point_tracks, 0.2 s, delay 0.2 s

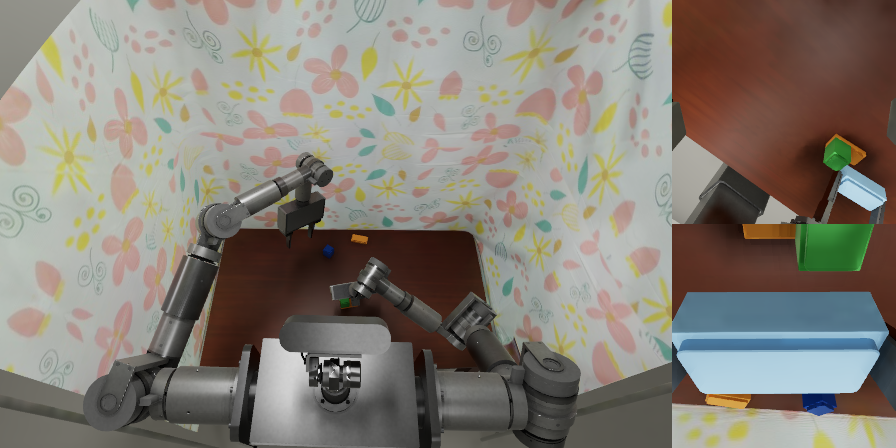R 52 223 1353, -6 14 99, -99 15 -8, 63. L -121 50 1299, -12 75 65, 76 -36 55, 80. Camera 1358, -2 -54 -84
0: (354.7, 289.2, 1.235)
1: (362.8, 286.6, 1.356)
2: (339.2, 290.4, 1.350)
10: (301.6, 211.3, 1.221)
11: (311.4, 233.5, 1.326)
12: (287.1, 245.0, 1.272)

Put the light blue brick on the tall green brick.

0: (354.8, 296.3, 1.242)
1: (356.8, 293.8, 1.362)
2: (345.0, 295.8, 1.358)
10: (301.6, 211.3, 1.221)
11: (311.5, 233.5, 1.327)
12: (287.1, 245.0, 1.272)
